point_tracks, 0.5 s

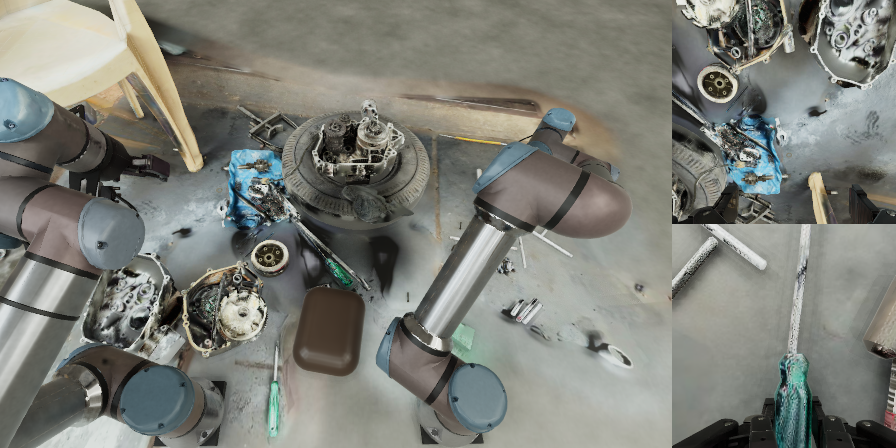R 597 -109 1231, -3 57 82, -100 -5 0, 30. L -386 -95 720, -1 11 99, -100 -1 -1, 88. Camera 980, 2 -56 -83
0: (527.8, 167.4, 1.132)
1: (518.8, 192.3, 1.231)
2: (504.1, 191.5, 1.231)
10: (104.4, 158.7, 0.600)
11: (115.1, 176.1, 0.719)
12: (169.4, 176.7, 0.720)

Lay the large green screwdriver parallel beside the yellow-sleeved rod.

0: (536.8, 154.2, 1.084)
1: (522.1, 180.8, 1.184)
2: (515.9, 180.5, 1.184)
